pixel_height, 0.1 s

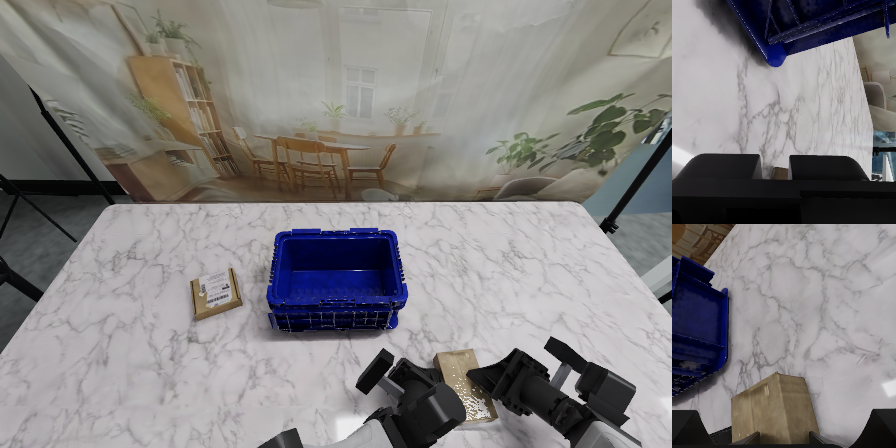R 291 671 185, -36 56 74, 75 65 -13, 42. L 213 686 200, 32 51 80, 47 -82 33, 0. Camera 715, 0 74 68, 100 0 0

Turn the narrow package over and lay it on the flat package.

R474387041498508503500 L443371030500503498501
